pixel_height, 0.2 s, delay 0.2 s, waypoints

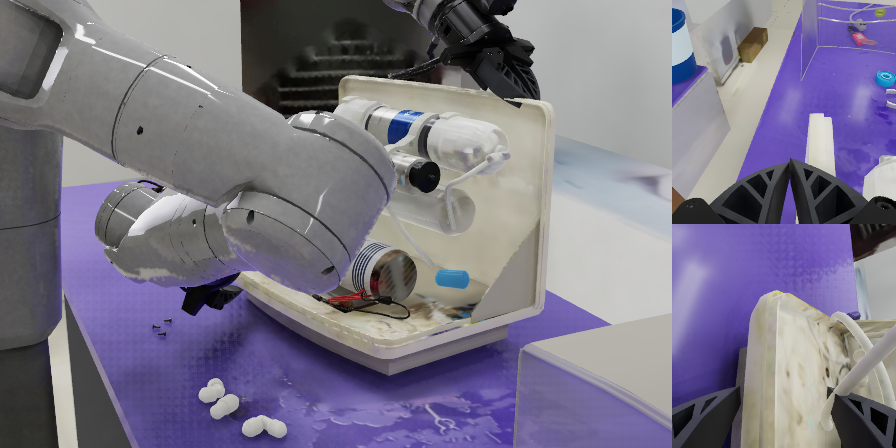R -110 410 1062, 30 48 82, 49 -82 30, 50. L 232 171 1011, 50 57 -65, -79 0 -61, 11. Camera 468, 0 31 95, 100 -1 0

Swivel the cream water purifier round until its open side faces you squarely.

R250271057501506502496 L530110291500508501489
